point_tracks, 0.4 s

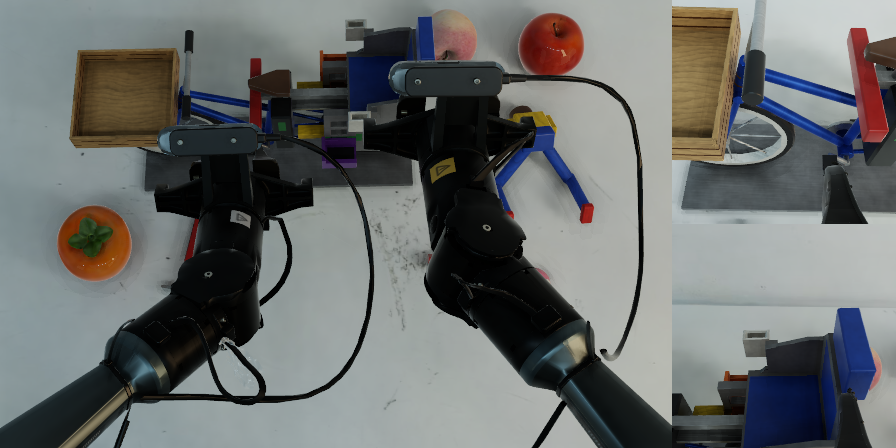R 95 -127 757, -1 -68 73, 100 -1 1, 35. L -96 -67 826, -3 -56 83, 100 -4 1, 30. Camera 934, 0 -34 -94
0: (455.4, 168.9, 0.669)
1: (410.0, 85.6, 0.757)
2: (470.1, 85.1, 0.757)
10: (231.2, 224.2, 0.727)
11: (265.0, 155.5, 0.827)
12: (214.5, 157.3, 0.826)

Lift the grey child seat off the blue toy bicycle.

0: (449.4, 163.8, 0.668)
1: (404.3, 80.4, 0.755)
2: (463.3, 78.7, 0.755)
10: (235.5, 222.6, 0.728)
11: (269.9, 152.7, 0.826)
12: (220.0, 153.9, 0.826)
